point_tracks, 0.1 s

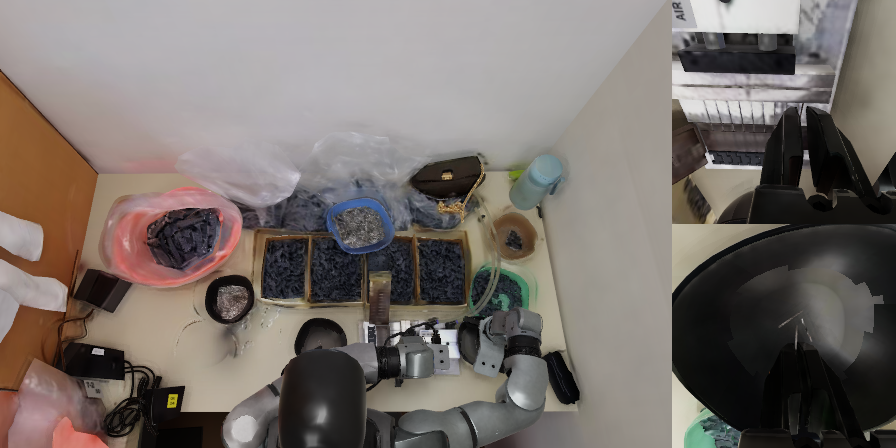R 330 260 1090, 0 38 93, -95 -30 12, 0. L 140 305 1058, -1 39 92, 0 92 -39, 6. Camera 1120, 0 -39 -92
0: (498.1, 329.4, 0.979)
1: (485.8, 340.0, 1.089)
2: (476.9, 337.1, 1.091)
10: (407.7, 354.6, 0.947)
11: (399.8, 368.3, 1.053)
12: (399.2, 356.0, 1.063)

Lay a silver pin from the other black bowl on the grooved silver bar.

0: (498.1, 329.4, 0.979)
1: (485.7, 340.0, 1.089)
2: (477.0, 337.1, 1.091)
10: (407.8, 354.6, 0.946)
11: (399.9, 368.0, 1.052)
12: (399.3, 356.1, 1.062)
